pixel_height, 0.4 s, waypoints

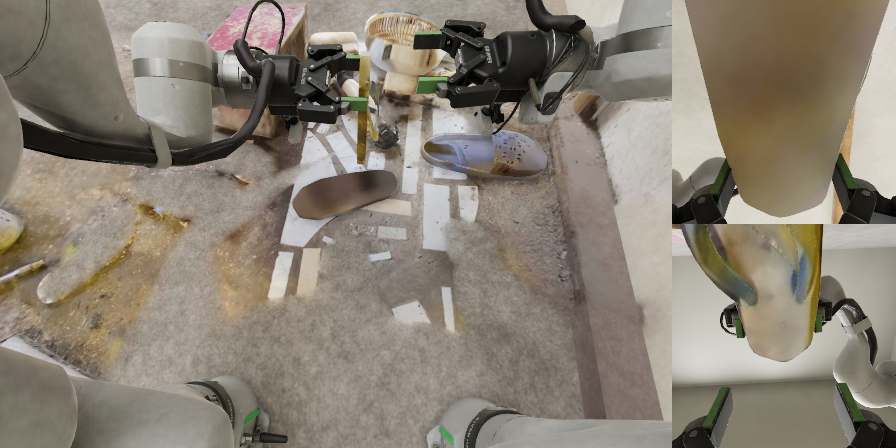R 100 325 421, -100 1 6, -6 0 -100, 90. L 36 365 428, 100 0 -9, 9 -2 100, 84. Camera 700, -4 90 44, 100 4 0

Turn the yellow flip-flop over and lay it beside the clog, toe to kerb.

R414058381504503501501 L368083335501499501460
